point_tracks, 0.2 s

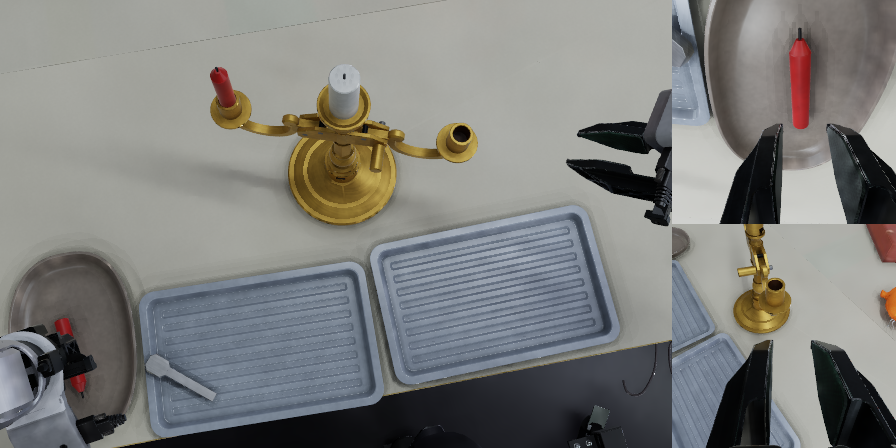R 195 -57 642, -79 -22 57, 40 -89 21, 22. L -257 119 756, -7 2 100, -95 32 -7, 25. Camera 822, 0 -23 -97
0: (753.5, 180.6, 0.574)
1: (577.8, 174.3, 0.638)
2: (596.0, 127.5, 0.647)
10: (12.4, 375.5, 0.636)
11: (30.9, 361.8, 0.754)
12: (78.8, 345.7, 0.757)

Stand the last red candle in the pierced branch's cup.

0: (753.3, 180.6, 0.574)
1: (577.4, 174.9, 0.638)
2: (596.0, 126.9, 0.647)
10: (12.5, 377.2, 0.638)
11: (31.5, 364.9, 0.756)
12: (80.2, 348.0, 0.759)
